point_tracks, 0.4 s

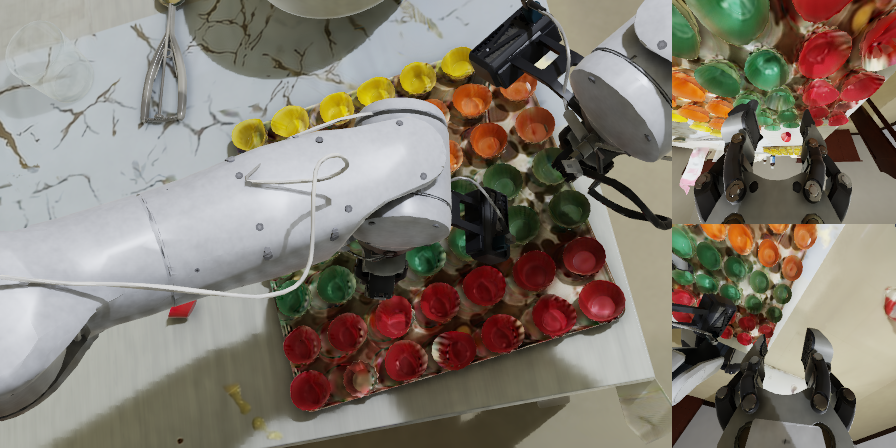R 230 -69 743, 10 11 99, 74 -67 0, 51. L 43 43 866, -2 33 94, -1 94 -33, 52. Camera 874, -27 -30 -92
0: (625.3, 115.1, 0.625)
1: (563.1, 173.5, 0.743)
2: (621.3, 120.7, 0.743)
10: (386.0, 228.5, 0.753)
11: (376.9, 299.1, 0.854)
12: (376.6, 232.7, 0.878)

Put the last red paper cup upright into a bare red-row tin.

0: (625.4, 115.2, 0.624)
1: (562.5, 174.1, 0.743)
2: (622.0, 120.2, 0.743)
10: (264.7, 217.7, 0.744)
11: (303.3, 295.4, 0.837)
12: (314.4, 229.0, 0.862)
